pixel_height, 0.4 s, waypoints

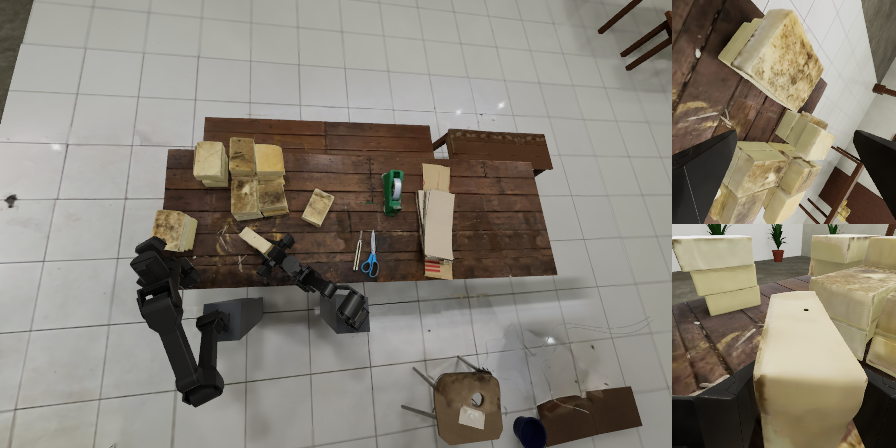R -130 1051 165, -78 27 56, 58 0 82, 44. L -377 880 118, -28 71 65, -49 -69 54, 86. Camera 1135, 14 96 24, 99 -15 0

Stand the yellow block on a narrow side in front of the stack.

R263246084500500500542 L173250255500500500500
